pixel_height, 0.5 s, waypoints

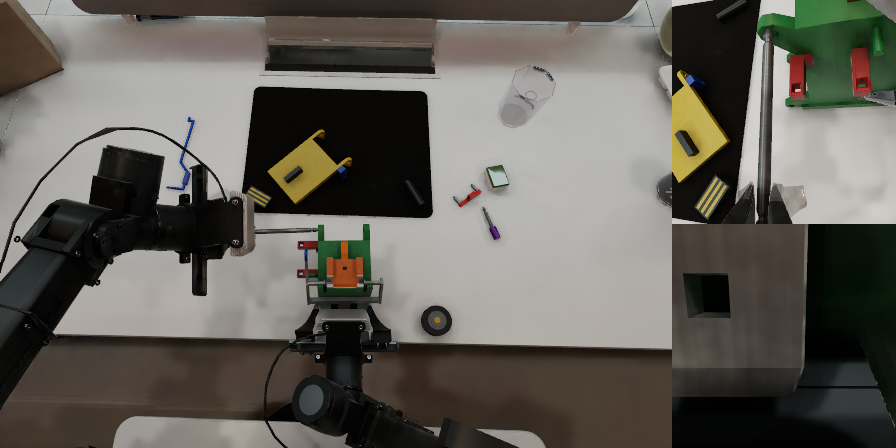R 14 726 133, 1 26 97, 100 -1 0, 76. L -131 590 211, 65 73 22, 3 26 -97, 6. Camera 756, 0 94 35, 100 0 0

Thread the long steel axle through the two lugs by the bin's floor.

R341303031500499500460 L247232164500501501494
